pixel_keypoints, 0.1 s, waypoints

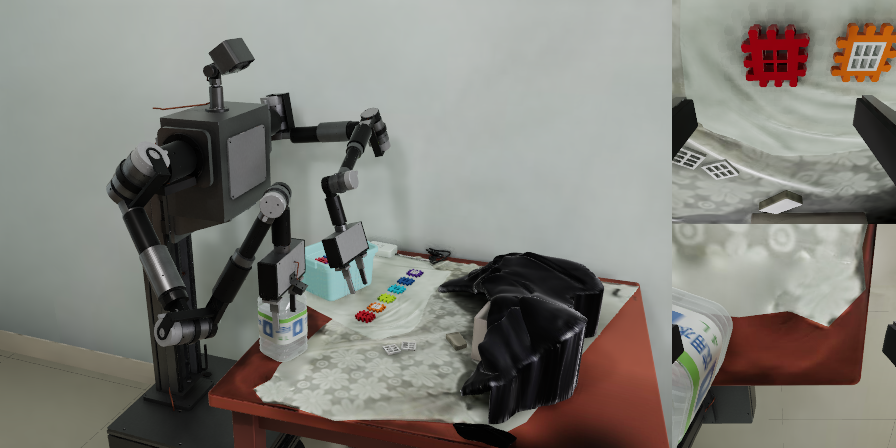R -117 210 1473, 1 94 35, -36 33 -87, 82. L 62 170 1807, 28 94 17, 50 -30 81, 65. Camera 881, 0 -94 -34

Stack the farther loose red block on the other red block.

R447564500459620500440651500 L507514496528566498512584494
